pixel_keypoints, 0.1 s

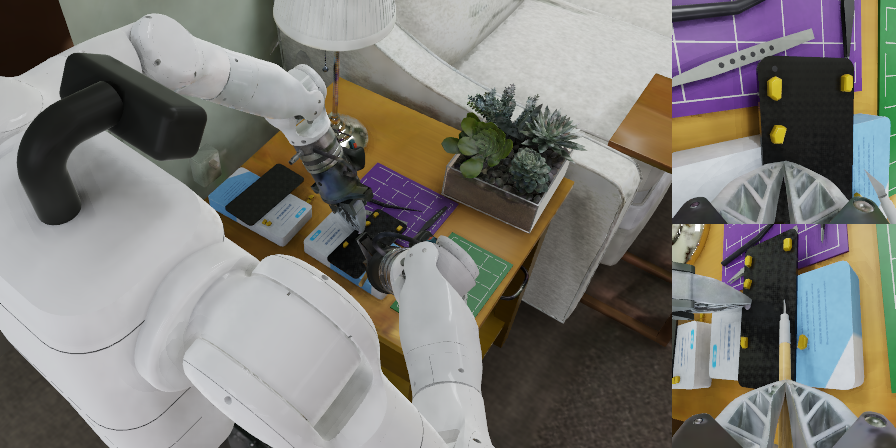R 62 80 1241, -23 0 97, 64 76 15, 7. L 43 6 1356, 41 75 52, 68 14 -72, 0. Camera 1089, 0 -64 -77

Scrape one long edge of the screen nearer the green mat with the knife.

R560551518536541516543554516 L496432501525506501518504501
